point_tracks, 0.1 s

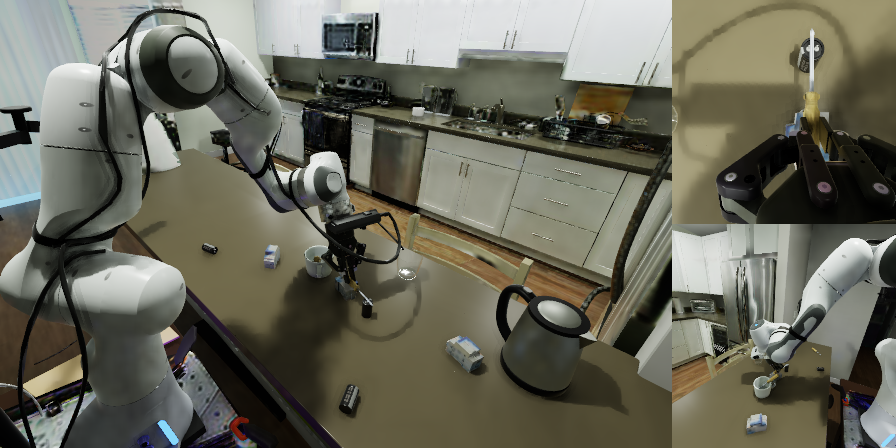R 38 149 901, 20 97 12, -87 24 -43, 16. Camera 628, 2 -87 -49
0: (340.9, 236.1, 0.886)
1: (355.2, 276.0, 0.909)
2: (344.0, 280.0, 0.894)

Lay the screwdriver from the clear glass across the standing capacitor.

0: (340.8, 236.4, 0.887)
1: (352.4, 277.3, 0.906)
2: (346.3, 279.5, 0.897)
